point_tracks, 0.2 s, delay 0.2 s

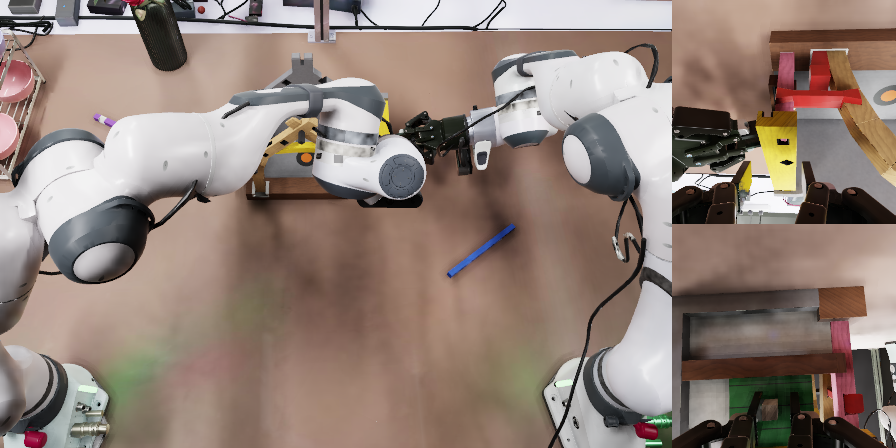R 132 -185 1260, -97 14 20, 3 88 -47, 25. L 104 -166 1159, 1 -27 96, -100 0 1, 45. Camera 1147, 1 -45 -89
0: (446.6, 134.4, 1.235)
1: (392.8, 135.3, 1.270)
2: (394.3, 151.2, 1.249)
10: (390.1, 153.7, 1.044)
11: (369.7, 145.3, 1.160)
12: (400.7, 145.3, 1.159)

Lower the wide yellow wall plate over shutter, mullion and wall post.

0: (446.6, 143.5, 1.223)
1: (392.4, 143.5, 1.258)
2: (393.6, 159.9, 1.239)
10: (389.9, 153.8, 1.044)
11: (369.5, 145.3, 1.159)
12: (400.7, 145.4, 1.159)
